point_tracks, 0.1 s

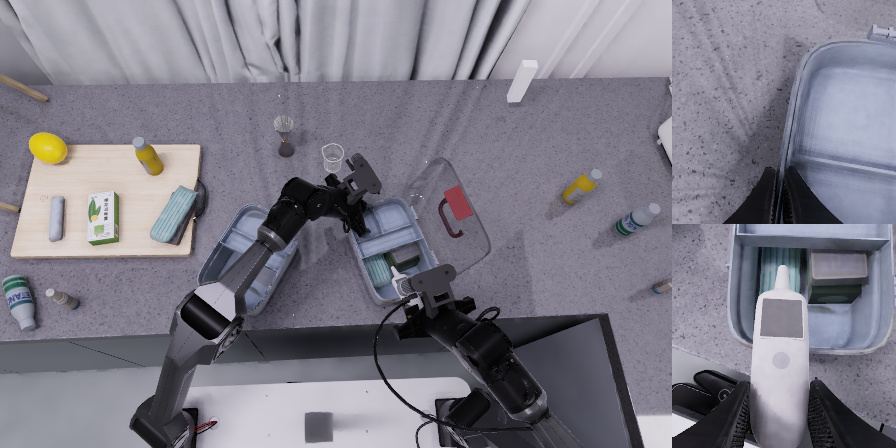R 146 149 867, -27 -8 96, 92 -31 23, 31. L 58 -35 1018, 49 4 87, 48 82 -32, 5. Camera 1013, 4 -38 -92
0: (449.6, 325.5, 0.752)
1: (404.2, 311.6, 0.861)
2: (429.1, 301.7, 0.873)
10: (335.3, 202.7, 0.914)
11: (366.3, 212.1, 1.014)
12: (360.5, 202.7, 1.022)

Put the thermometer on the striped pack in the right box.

0: (444.4, 318.8, 0.765)
1: (410.8, 302.5, 0.880)
2: (420.6, 298.7, 0.883)
10: (335.3, 202.7, 0.914)
11: (365.7, 211.2, 1.015)
12: (361.0, 203.6, 1.021)
